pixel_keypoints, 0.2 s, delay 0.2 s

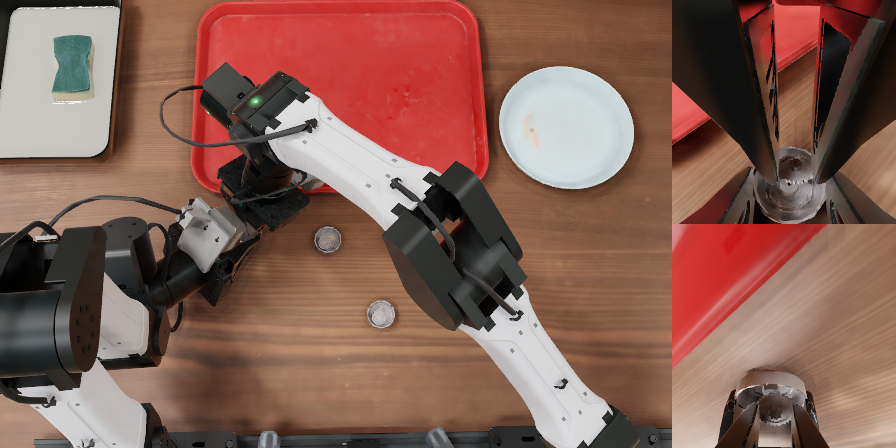R -111 2 927, -27 55 79, 70 68 -23, 16. L -123 14 938, 64 -45 63, 70 67 -23, 35. Camera 913, 0 -30 -95

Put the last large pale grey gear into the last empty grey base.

R431418507404489505420514506 L338583500421535501395497499
